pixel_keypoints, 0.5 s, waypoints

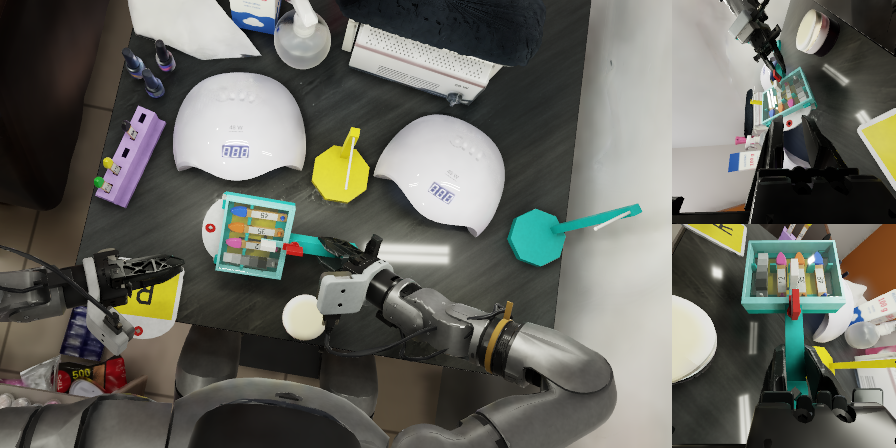R -18 34 791, -70 -44 56, 22 -88 -42, 18. L -208 55 729, 89 -17 42, -31 44 84, 20. Camera 859, 11 -13 -99

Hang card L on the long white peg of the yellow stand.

R589638543528546495530536493 L277578535373582517373540536
